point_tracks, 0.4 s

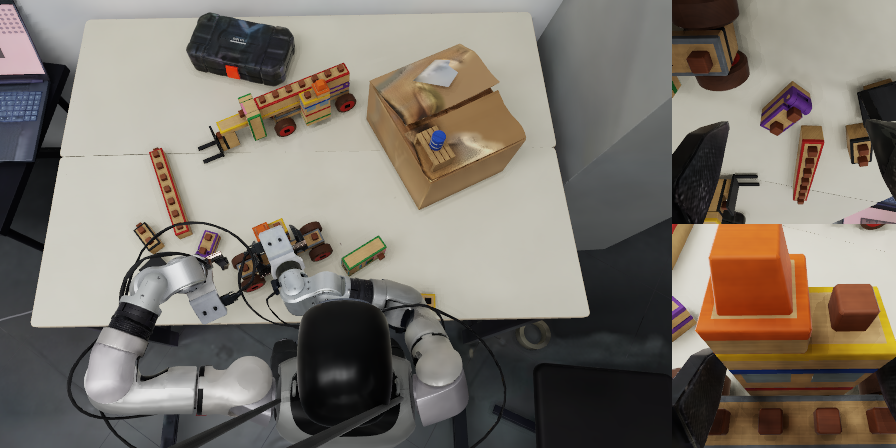R -130 27 989, -36 -58 73, 90 -41 12, 77. L -258 94 930, -10 10 99, -91 40 -13, 77. Camera 1034, -1 -32 -95
0: (290.4, 274.7, 0.901)
1: (252.0, 246.6, 0.983)
2: (295.1, 227.3, 0.995)
10: (191.8, 272.3, 0.811)
11: (180.7, 282.6, 0.923)
12: (227.6, 262.1, 0.936)

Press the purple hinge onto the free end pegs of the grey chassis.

0: (308.0, 283.8, 0.878)
1: (266.7, 254.4, 0.960)
2: (311.3, 234.2, 0.972)
10: (184.8, 269.8, 0.820)
11: (183.4, 286.2, 0.935)
12: (223.3, 254.5, 0.943)
